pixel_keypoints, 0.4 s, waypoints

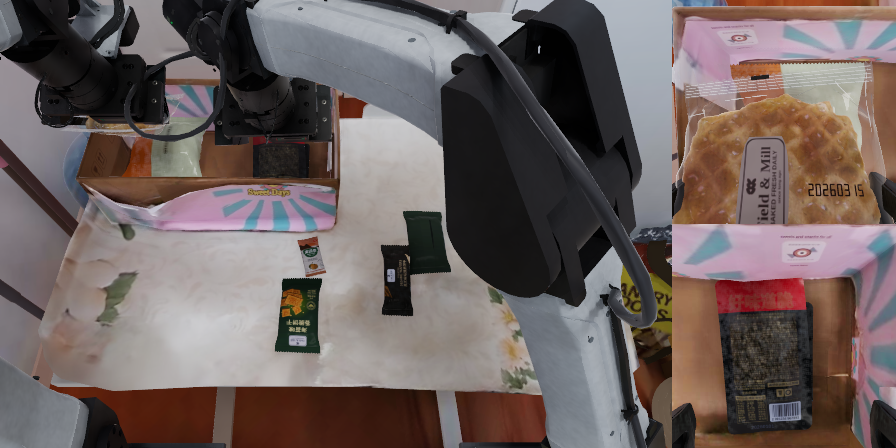R -71 -117 606, 2 13 99, 100 -3 -1, 86. L -254 -134 584, 0 13 99, 100 0 0, 84. Camera 570, 0 -52 -86

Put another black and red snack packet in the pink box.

R531323364472384387568374399 L273217445363288459278293456
